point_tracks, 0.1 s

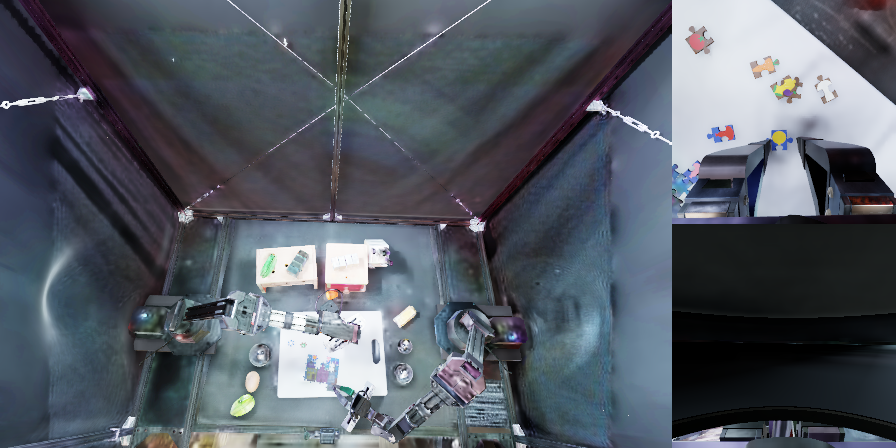R -1 533 1112, -78 -35 52, -57 73 -37, 0. L 20 384 1178, -11 33 94, 78 -56 29, 21. Camera 1252, 4 -44 -90
0: (366.2, 411.6, 1.049)
1: (337.4, 385.4, 1.115)
2: (333.9, 391.0, 1.108)
10: (347.0, 334.8, 1.066)
11: (346.5, 331.9, 1.184)
12: (337.3, 339.6, 1.172)

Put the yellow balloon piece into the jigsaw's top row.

0: (366.5, 411.3, 1.051)
1: (338.0, 385.1, 1.119)
2: (334.5, 390.7, 1.112)
10: (346.4, 334.9, 1.069)
11: (345.5, 331.9, 1.188)
12: (336.1, 339.8, 1.175)
